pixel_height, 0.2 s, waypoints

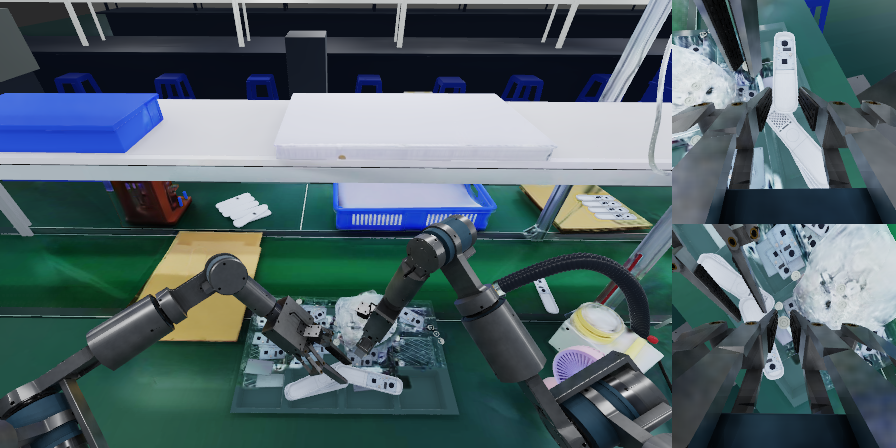R 62 677 388, -20 97 13, 55 0 83, 16. L 17 706 352, 65 75 -17, -25 0 -97, 35. Base. Camera 797, 0 63 78, 100 0 0

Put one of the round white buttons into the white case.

R362361120500475500484 L343370092500500500480 B500500500
